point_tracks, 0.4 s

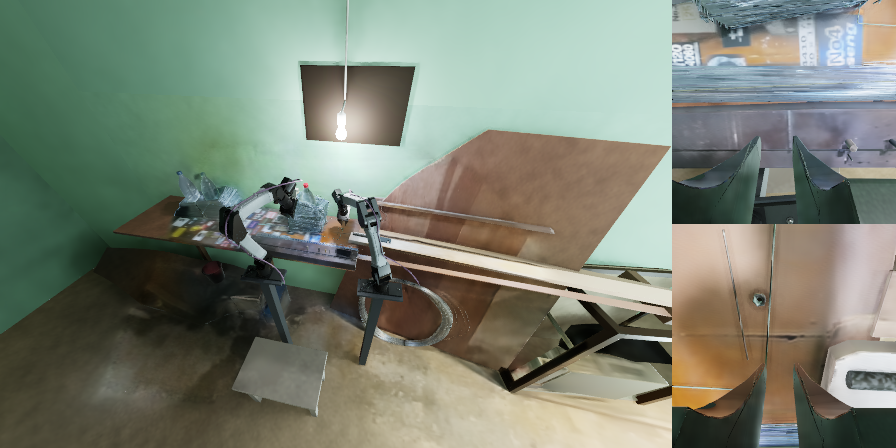R 51 -5 1350, 12 43 89, 98 11 -18, 20. L -254 -45 1168, 13 30 95, 97 16 -18, 24. Camera 934, 0 -77 -63
0: (342.1, 214.7, 1.243)
1: (340.8, 223.0, 1.354)
2: (346.8, 223.6, 1.346)
10: (283.4, 208.3, 1.055)
11: (294.9, 216.7, 1.164)
12: (287.7, 215.6, 1.172)

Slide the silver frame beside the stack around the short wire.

0: (340.9, 218.0, 1.281)
1: (339.3, 226.6, 1.389)
2: (345.0, 227.6, 1.381)
10: (283.5, 208.3, 1.055)
11: (294.9, 216.7, 1.164)
12: (287.8, 215.6, 1.172)
